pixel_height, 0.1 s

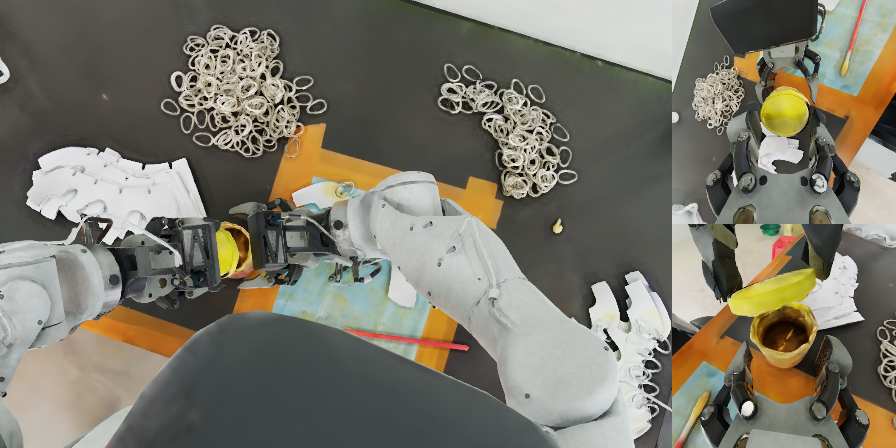R -133 1004 144, -93 34 -12, -13 0 99, 92. L -158 933 130, 66 70 27, 13 26 -96, 63. Camera 1038, 0 98 18, 100 0 0

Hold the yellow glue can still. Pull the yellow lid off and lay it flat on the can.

R255247042500500500501 L211251103500528513482
